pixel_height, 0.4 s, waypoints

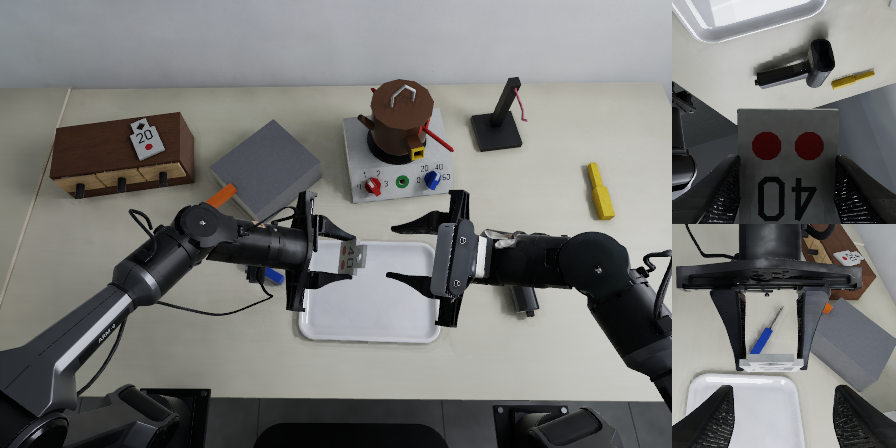R 67 557 210, -80 53 28, 14 -28 95, 55. L -10 625 231, 81 59 8, 11 -27 96, 52. Camera 855, -3 91 41, 100 3 0

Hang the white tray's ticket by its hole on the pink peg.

R399256300499498501501 L343258236501501498497
